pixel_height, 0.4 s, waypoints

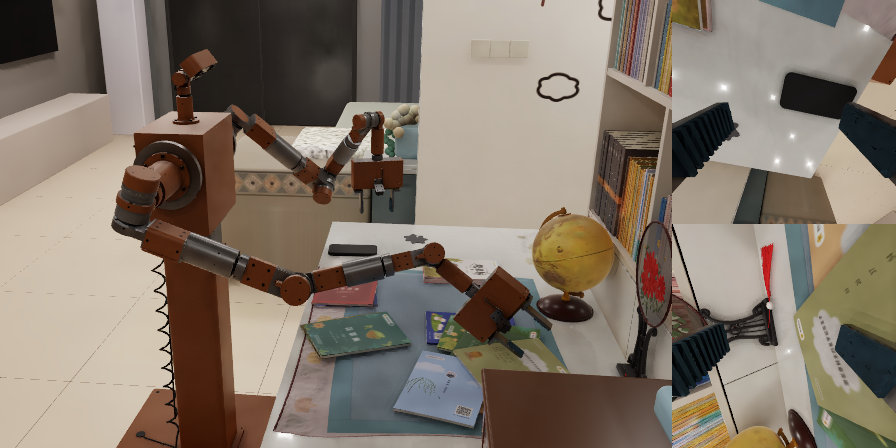R 438 779 1391, 77 55 -32, -50 84 21, 88. L 130 724 2134, 1 100 0, -99 1 -15, 88. Base. Head 0 52. Camera 877, 0 34 94, 100 0 0

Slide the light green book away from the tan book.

R532342088499500500500 L377208153500500500499 B500500500
